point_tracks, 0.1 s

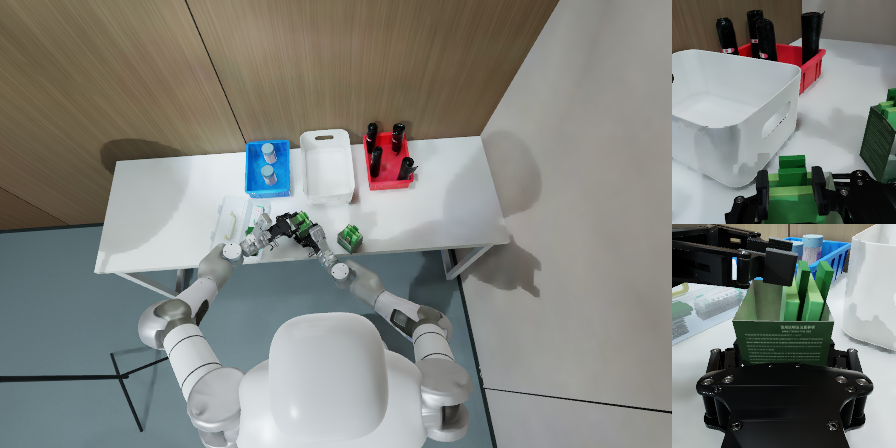R -121 21 1333, -55 -62 55, 82 -54 22, 66. L -143 -17 1275, 78 -49 38, 61 73 -32, 34. Camera 1286, -1 -39 -92
0: (320.8, 250.4, 1.267)
1: (294.6, 235.5, 1.324)
2: (313.4, 223.4, 1.343)
10: (268.5, 235.8, 1.229)
11: (301.1, 224.8, 1.266)
12: (292.6, 214.0, 1.284)

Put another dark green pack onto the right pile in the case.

0: (320.9, 250.4, 1.268)
1: (295.1, 235.2, 1.325)
2: (313.1, 223.6, 1.342)
10: (270.8, 235.3, 1.234)
11: (303.2, 224.2, 1.270)
12: (294.9, 213.5, 1.287)
